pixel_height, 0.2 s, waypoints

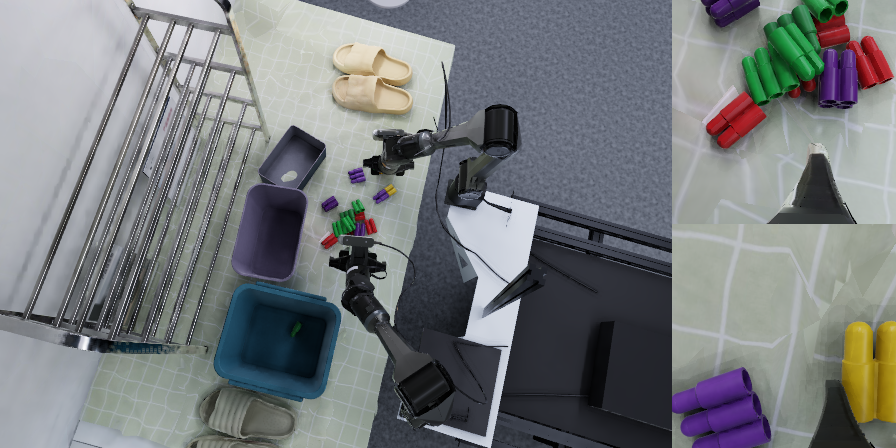R 147 1281 502, 1 99 13, 100 0 -4, 42. L 58 1219 248, 5 80 60, 100 1 -9, 45. Camera 1309, 0 97 26, 100 0 0

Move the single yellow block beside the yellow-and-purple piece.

R388170017501502496458 L358250091501503498501
